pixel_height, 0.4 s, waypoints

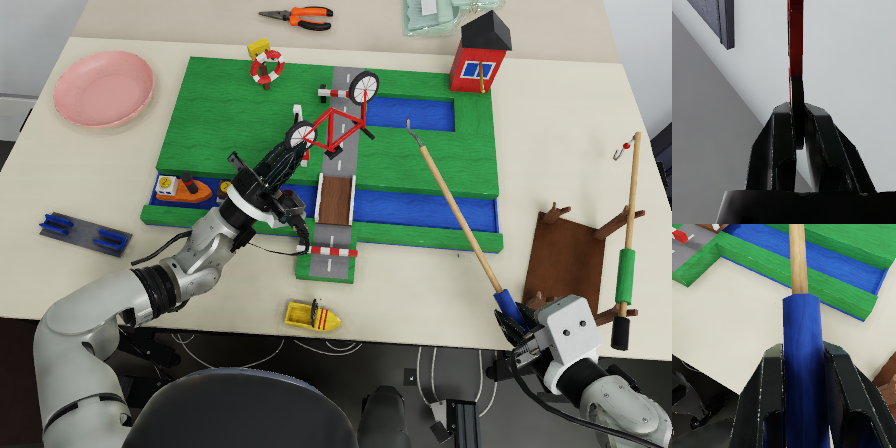R 221 542 126, -37 51 77, 89 -3 45, 18. L -49 443 312, 67 -47 58, -56 21 80, 6. Camera 660, 0 91 42, 100 0 0

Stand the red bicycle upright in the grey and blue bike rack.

R531275097481554500483 L249153218471504448494
